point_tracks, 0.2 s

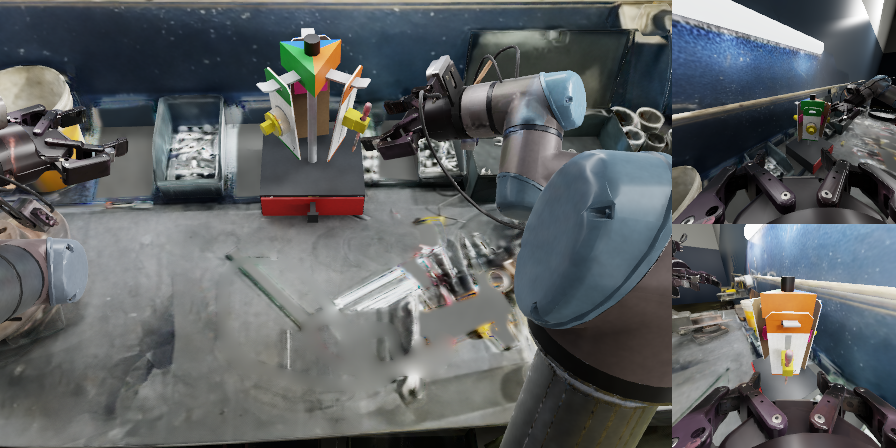R 64 -161 927, -76 0 65, 44 -72 53, 87. L -317 -130 779, 58 -37 73, 77 53 -35, 87. Camera 847, 3 -59 -81
0: (439.6, 117.0, 0.850)
1: (361.4, 147.3, 0.899)
2: (388.0, 106.1, 0.956)
10: (20.3, 153.7, 0.691)
11: (131.2, 148.4, 0.760)
12: (82.1, 112.0, 0.797)

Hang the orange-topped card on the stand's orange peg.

0: (444.8, 117.0, 0.845)
1: (365.8, 147.5, 0.894)
2: (392.5, 105.8, 0.951)
10: (20.1, 153.7, 0.691)
11: (131.1, 148.4, 0.760)
12: (81.9, 111.9, 0.798)
